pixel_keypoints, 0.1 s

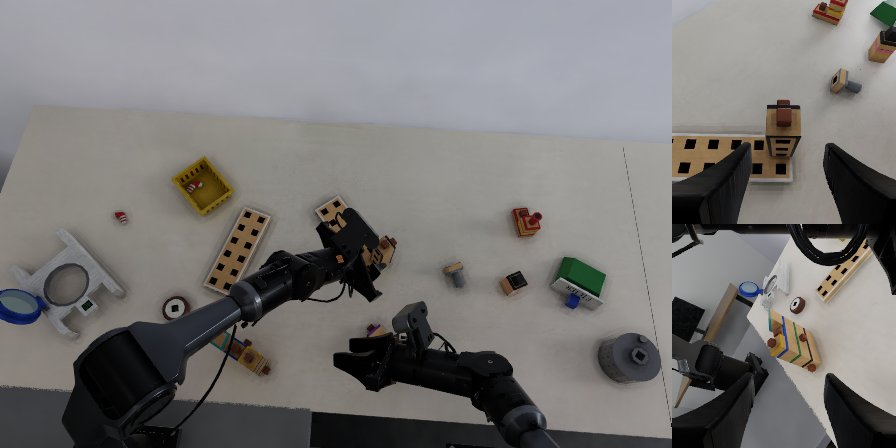R 23 208 770, -90 -6 43, 43 -14 89, 55. L 62 57 883, 57 -8 81, 57 76 -33, 55. Camera 966, 0 -39 -92

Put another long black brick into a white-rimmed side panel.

R586712500503706497524678503 L496557496547566495521516497
